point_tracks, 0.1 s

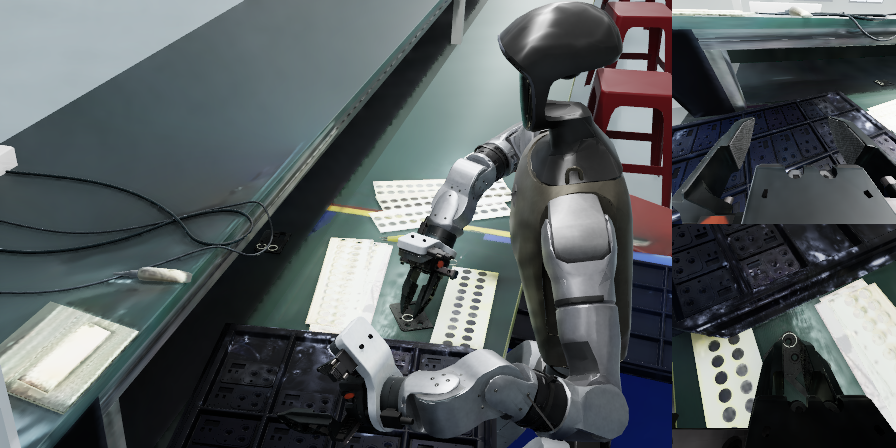R 116 131 1281, -40 91 -12, -81 -28 52, 16. L -33 184 930, -83 4 55, 48 -44 76, 82. Camera 764, 0 -87 -49
0: (441.3, 238.1, 1.296)
1: (421.5, 313.5, 1.272)
2: (401.6, 305.6, 1.291)
10: (400.7, 396.5, 0.864)
11: (328.9, 363.0, 0.969)
12: (282.1, 417.1, 0.892)

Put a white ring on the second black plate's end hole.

0: (440.4, 242.2, 1.299)
1: (420.4, 317.4, 1.276)
2: (401.9, 310.1, 1.294)
10: (400.7, 396.3, 0.864)
11: (328.9, 362.8, 0.969)
12: (282.1, 416.9, 0.892)
